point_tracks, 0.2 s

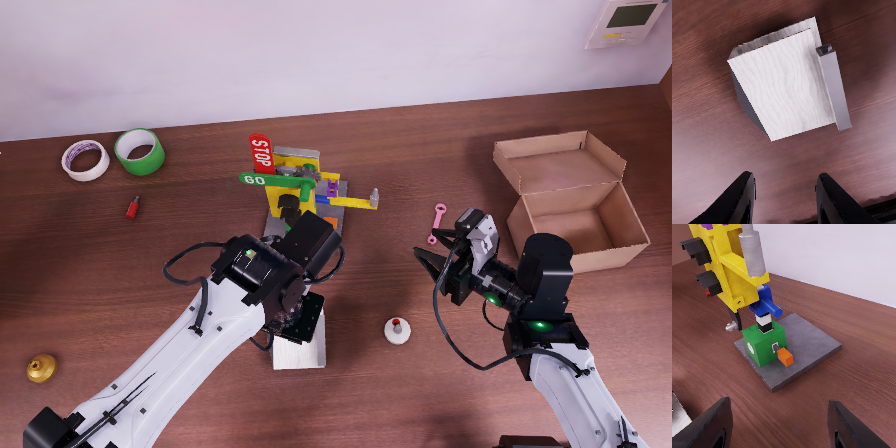R 144 31 794, -73 -44 53, 67 -60 43, 47. L -72 145 765, 0 38 93, 95 28 -12, 30. Camera 919, -2 -47 -88
0: (499.7, 283.1, 0.730)
1: (416.6, 258.1, 0.779)
2: (442.6, 231.0, 0.808)
10: (278.8, 302.3, 0.654)
11: (303.2, 326.5, 0.762)
12: (271.5, 316.4, 0.768)

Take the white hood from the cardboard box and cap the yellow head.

0: (510.3, 280.6, 0.735)
1: (431.1, 243.1, 0.777)
2: (460.1, 218.1, 0.801)
10: (305.3, 280.0, 0.680)
11: (327.6, 319.5, 0.776)
12: (294.3, 318.5, 0.778)
